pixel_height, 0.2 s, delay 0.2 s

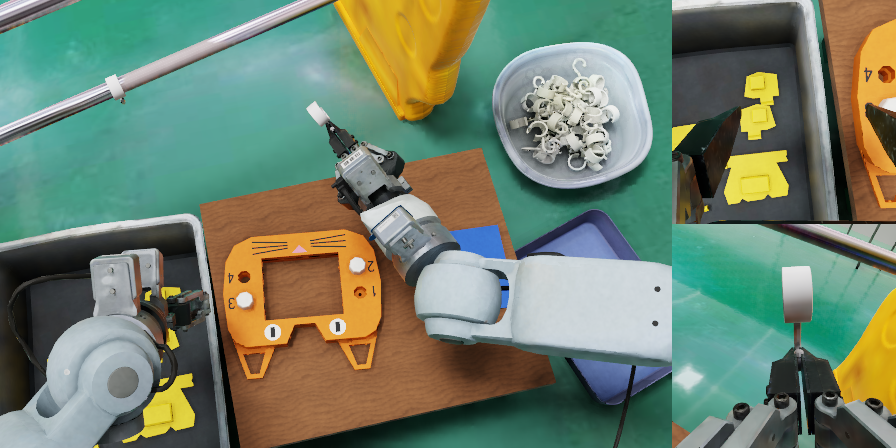R -6 890 471, -47 24 85, 77 -36 53, 4. L -214 937 257, -4 88 47, 100 -1 9, 78. Camera 1193, 0 94 35, 100 0 0

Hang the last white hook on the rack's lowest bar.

R258100312497508539496 L166296256500500501501
